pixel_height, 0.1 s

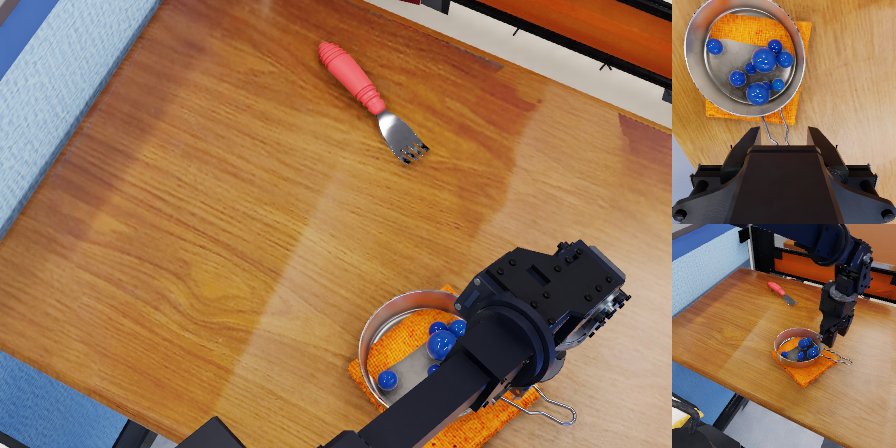R 136 697 213, 0 100 2, 70 -2 71, 38. Camera 779, 0 91 42, 100 0 0

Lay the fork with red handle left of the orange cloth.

R514338082502517500501
